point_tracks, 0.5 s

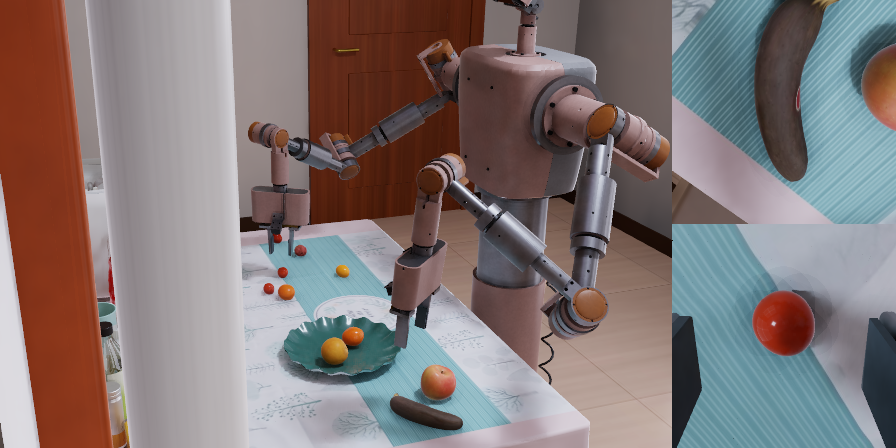R -140 64 2128, -1 94 34, -98 -8 18, 43. L 136 193 1513, -9 92 39, 49 -30 82, 78. Camera 878, 0 -94 -35
0: (280.5, 204.4, 2.087)
1: (293.1, 250.1, 2.123)
2: (269.2, 248.1, 2.134)
10: (419.4, 271.1, 1.466)
11: (422.1, 319.8, 1.553)
12: (399.6, 341.7, 1.473)

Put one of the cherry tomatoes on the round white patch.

0: (280.8, 206.7, 2.093)
1: (293.3, 252.1, 2.128)
2: (270.1, 250.3, 2.140)
10: (418.8, 270.0, 1.463)
11: (420.5, 318.8, 1.550)
12: (399.2, 340.9, 1.469)
